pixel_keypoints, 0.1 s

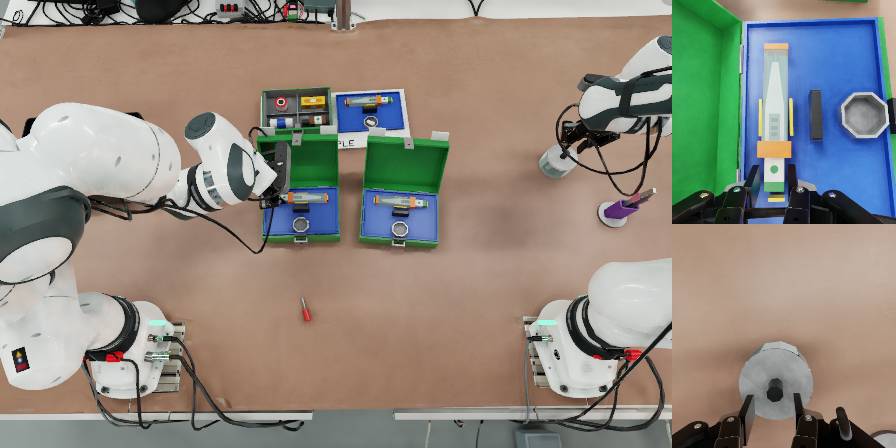R 628 -202 1061, 1 35 94, 98 17 -7, 37. L -148 -74 1068, 32 32 89, 0 94 -34, 27. Camera 1034, -1 -35 -94

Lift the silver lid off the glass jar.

R757353519719388517743394517 L423430500445473499445445501
